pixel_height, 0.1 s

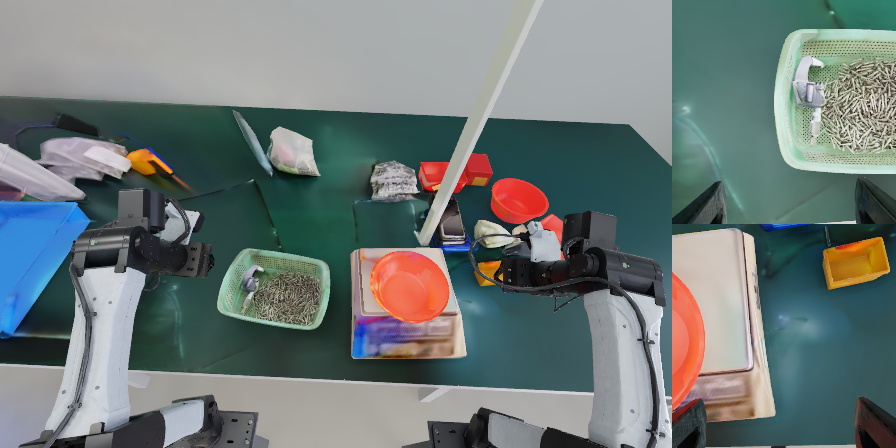R 404 568 313, 0 89 46, 100 4 -6, 75. L -292 564 344, 4 88 47, 100 0 -8, 66. Camera 865, 2 78 63, 100 -3 0

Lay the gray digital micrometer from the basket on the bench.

R493281265504508520481 L212270241488506505478
